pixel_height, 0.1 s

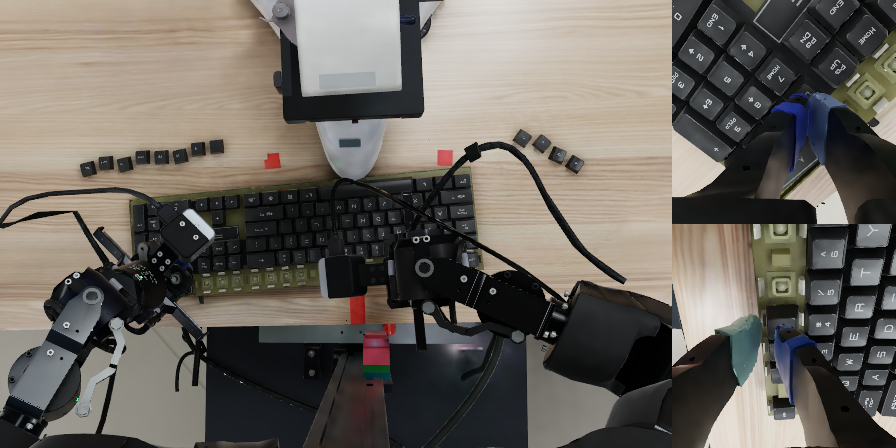R 51 803 1, -3 100 -1, -8 1 100, 9. L -218 814 4, 18 96 19, 71 1 -71, 0. Camera 853, -4 100 7, 100 4 0

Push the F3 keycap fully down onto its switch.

R410266048492501498491 L183271038500500500500
